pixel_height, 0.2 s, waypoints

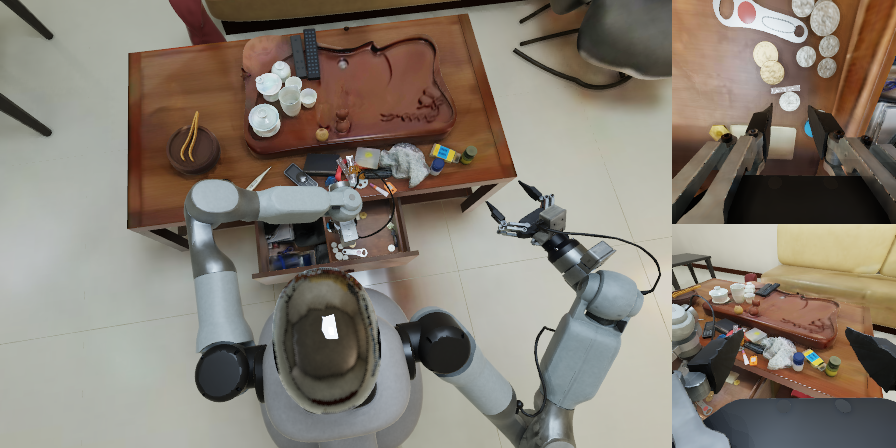R 393 790 285, -50 25 83, 85 -2 52, 92. L 23 1221 294, 0 100 0, -98 0 -22, 34. Camera 1398, 0 97 25, 100 0 0

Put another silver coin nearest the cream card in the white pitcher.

L343231167501499500501
